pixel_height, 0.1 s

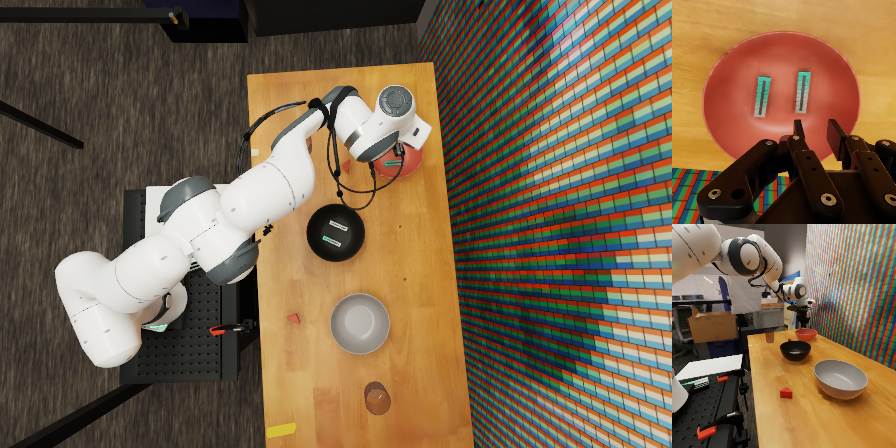R 172 1146 374, 13 99 9, -24 -6 97, 29. Camera 1246, 1 99 11, 100 -1 0

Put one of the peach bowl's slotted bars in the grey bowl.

R393141072499502500499
